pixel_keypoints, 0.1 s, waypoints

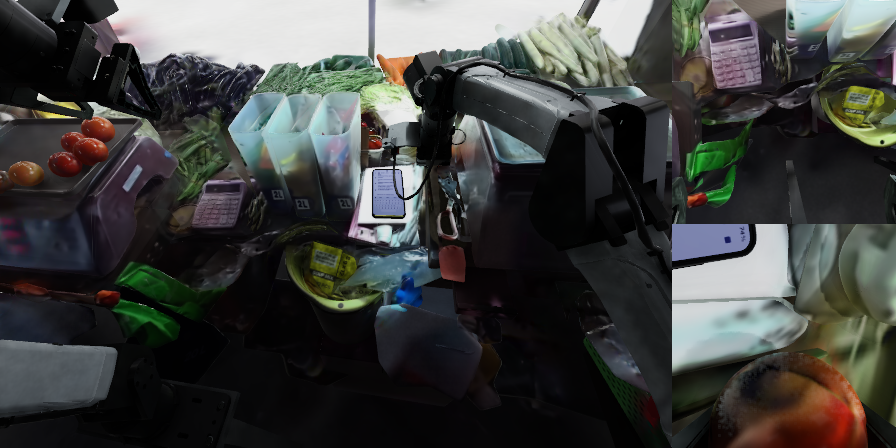R 218 -160 675, 23 20 95, 8 -98 18, 55. L -268 -140 356, 16 22 96, 98 9 -18, 98. Camera 566, -8 -64 -77

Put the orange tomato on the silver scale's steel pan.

R601359500594419501595378500 L153198500325329499239327501
